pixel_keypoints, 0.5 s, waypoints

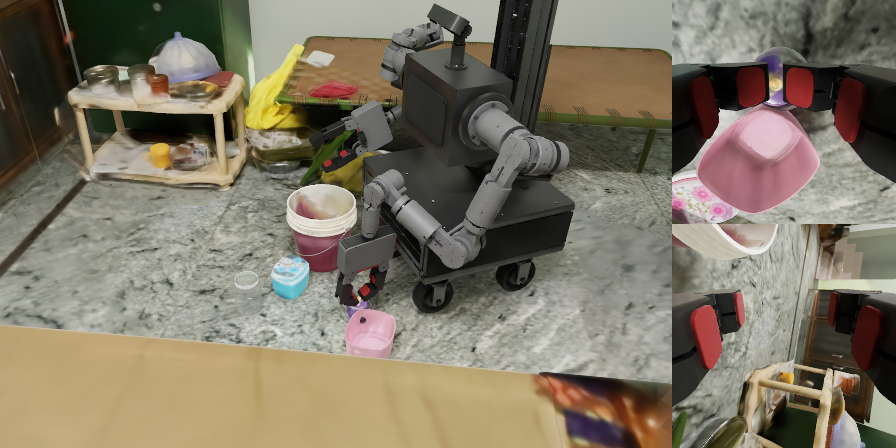R -60 -263 2258, -87 48 -6, -35 -71 -62, 106. L 78 249 1936, -6 74 67, 90 -25 35, 2. Camera 1402, 0 -83 -56

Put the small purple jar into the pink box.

R512375501490416501478378501 L528539473526576476524579477
